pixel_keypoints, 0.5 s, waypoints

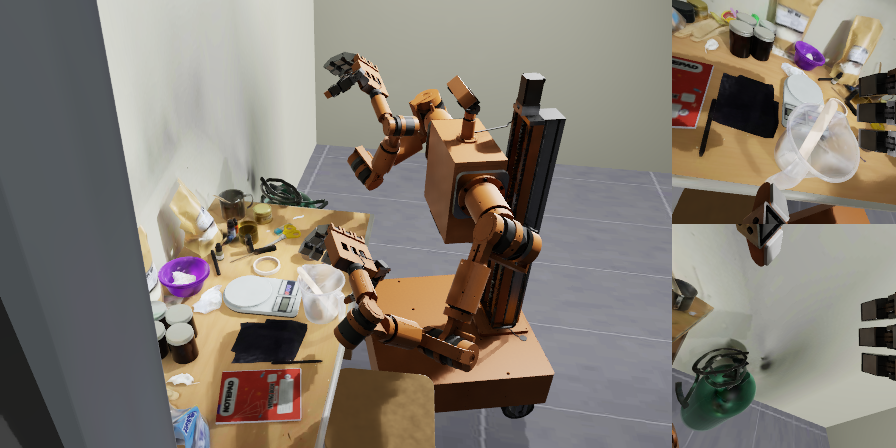R -10 -484 2135, -77 56 32, -23 21 -95, 114, tips -129 -30 147, -227 -162 111, -203 -195 109, -175 -220 96. L 3 174 1628, -38 86 33, -81 -49 33, 115, tips -131 42 141, -208 171 111, -183 201 109, -153 225 98. Camera 1223, 0 -83 -56

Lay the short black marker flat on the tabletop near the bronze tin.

Rt500500500i500500500m500500500r500500500 L515534501480571501517606503t500500500
